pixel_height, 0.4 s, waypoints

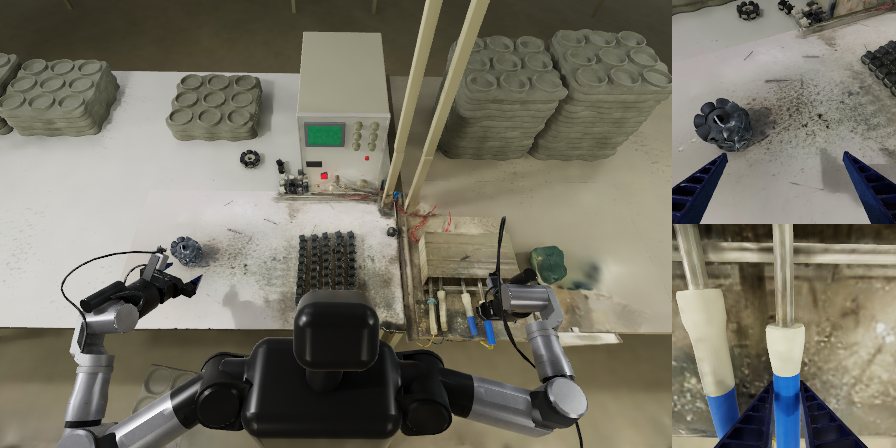R 517 1187 354, 0 98 17, 100 0 3, 23. L -439 1024 446, 30 60 75, 93 0 -37, 103. Camera 1203, 1 86 51, 100 -2 0

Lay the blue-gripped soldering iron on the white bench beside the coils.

R492335062500500500477
